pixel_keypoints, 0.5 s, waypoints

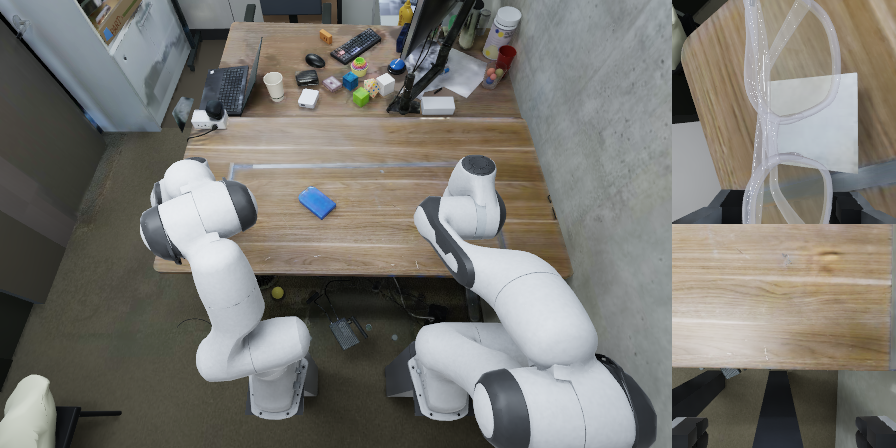R 315 9 998, 5 48 88, 100 -3 -4, 78. L -458 22 1256, -10 76 65, 40 -56 72, 42. Camera 1192, -2 -46 -89

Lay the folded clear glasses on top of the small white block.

L368468506377503503368515509
